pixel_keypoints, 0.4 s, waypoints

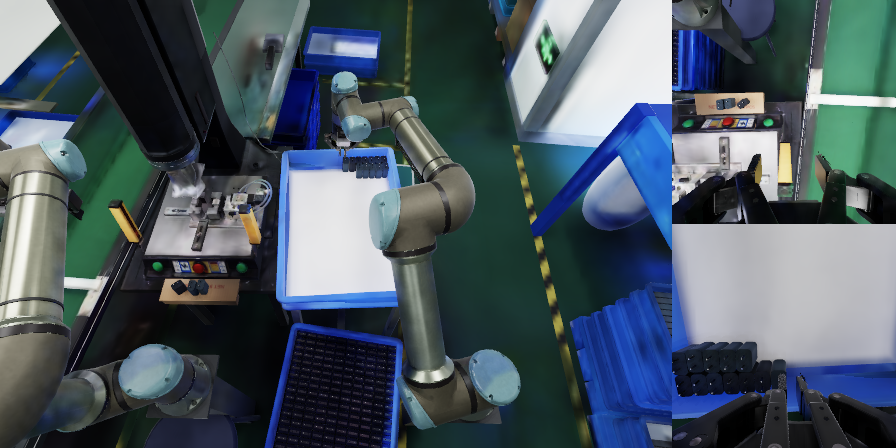R 24 -261 1286, -1 45 89, -100 -1 -1, 13. L -669 -25 881, -1 47 88, -100 -2 0, 59. Camera 1070, 1 -54 -84

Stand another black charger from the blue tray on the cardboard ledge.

R511358529513391526507391526 L196445500215484500249485500
